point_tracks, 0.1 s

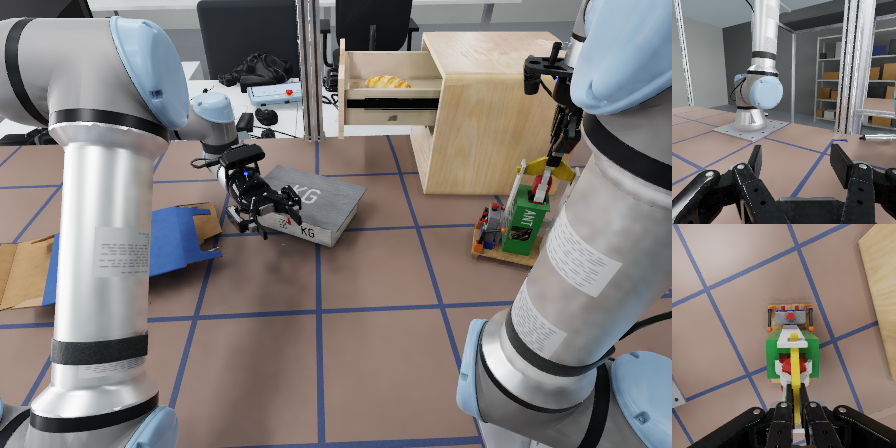R 409 -122 741, 4 76 65, 32 -62 71, 8. L -100 6 732, 56 54 -63, -83 37 -43, 70. Camera 644, -1 -76 -65
0: (576.2, 97.2, 0.663)
1: (553.9, 162.9, 0.731)
2: (552.9, 155.3, 0.751)
10: (254.2, 195.5, 0.807)
11: (260.3, 236.3, 0.713)
12: (302.9, 218.3, 0.751)

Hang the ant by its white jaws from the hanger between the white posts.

0: (575.9, 98.4, 0.663)
1: (553.5, 162.9, 0.734)
2: (552.7, 157.5, 0.748)
10: (254.2, 195.5, 0.807)
11: (260.2, 236.4, 0.713)
12: (303.0, 218.4, 0.751)
